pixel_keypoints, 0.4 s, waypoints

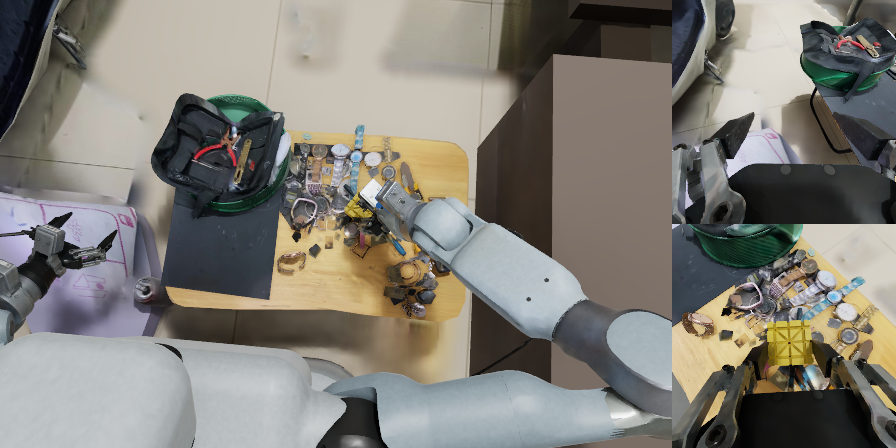R 59 -33 1081, -38 -14 91, 63 -76 15, 58. L -494 -5 1031, 29 -61 74, 93 35 -8, 101. Camera 1120, 0 -19 -98

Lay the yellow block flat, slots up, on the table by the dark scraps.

R541506497507531494515488494
